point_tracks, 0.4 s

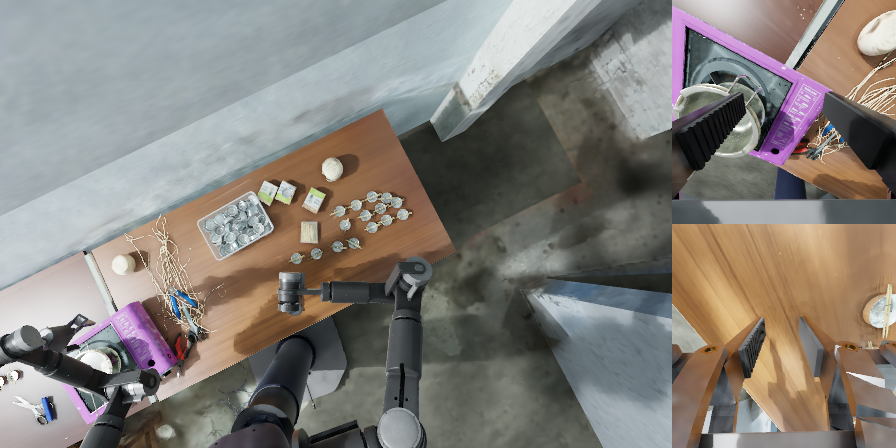R -123 244 1376, 1 7 100, -7 -99 7, 37. L -772 340 1208, -2 13 99, 48 -87 12, 74. Camera 1431, 0 -7 -100
0: (297.2, 297.6, 1.257)
1: (301.4, 301.8, 1.374)
2: (300.4, 285.5, 1.378)
10: (58.8, 340.9, 1.089)
11: (93.7, 320.6, 1.214)
12: (76.5, 348.2, 1.202)

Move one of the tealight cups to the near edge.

0: (299.6, 288.9, 1.261)
1: (305.3, 293.5, 1.378)
2: (301.4, 278.1, 1.382)
10: (57.8, 341.0, 1.087)
11: (92.8, 320.7, 1.212)
12: (75.6, 348.4, 1.200)
